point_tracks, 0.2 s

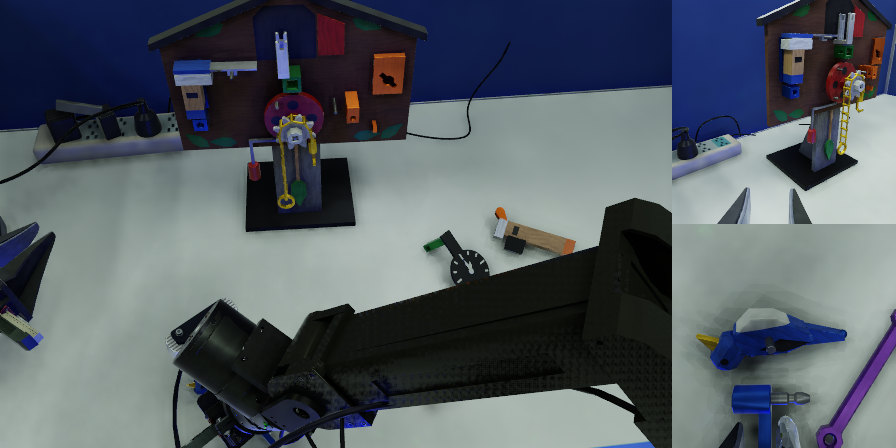R -106 188 646, -37 29 89, 73 -49 46, 16. L -283 14 575, 53 -68 51, 85 39 -36, 19. Camera 618, 0 -68 -73
0: (266.6, 397.5, 0.540)
1: (222.8, 412.1, 0.638)
2: (250.0, 391.0, 0.654)
10: (-74.6, 337.2, 0.514)
11: (50.5, 247.4, 0.568)
12: (23.2, 231.0, 0.582)

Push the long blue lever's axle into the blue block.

0: (266.6, 397.5, 0.540)
1: (228.9, 407.3, 0.641)
2: (244.1, 395.5, 0.651)
10: (-74.5, 337.4, 0.513)
11: (50.3, 247.5, 0.568)
12: (23.5, 231.4, 0.582)
